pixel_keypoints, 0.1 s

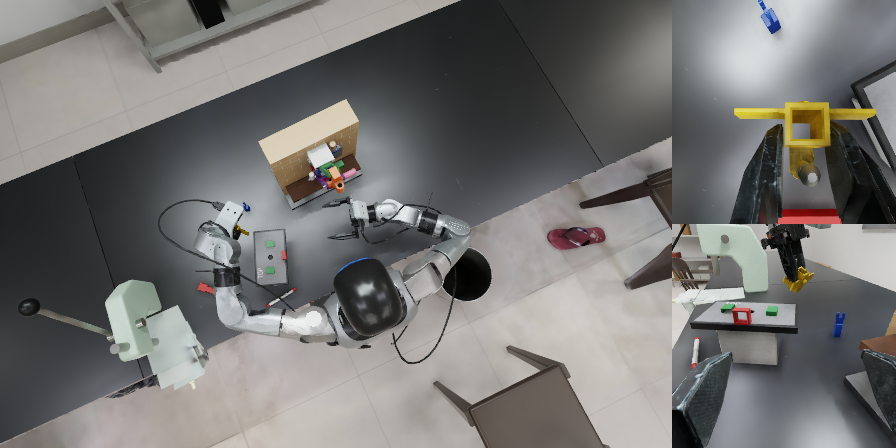R -21 -6 1084, -98 17 2, -16 -96 20, 82. L -286 23 1090, 9 -10 99, 90 42 -4, 22. Camera 1189, -1 -22 -98

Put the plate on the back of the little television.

R529485498493532495483478505 L395513484409525486400517485
